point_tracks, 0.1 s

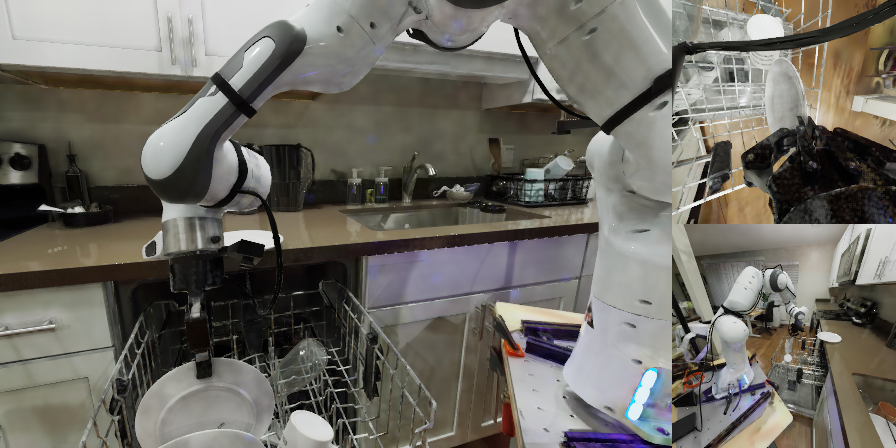R -193 211 479, 15 98 -15, 29 -19 -94, 6. Camera 245, 0 -97 -23
0: (197.6, 285.6, 0.497)
1: (205.1, 365.8, 0.491)
2: (203.6, 369.6, 0.467)

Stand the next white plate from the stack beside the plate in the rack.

0: (192.2, 303.6, 0.508)
1: (197.8, 382.8, 0.499)
2: (196.5, 386.6, 0.481)
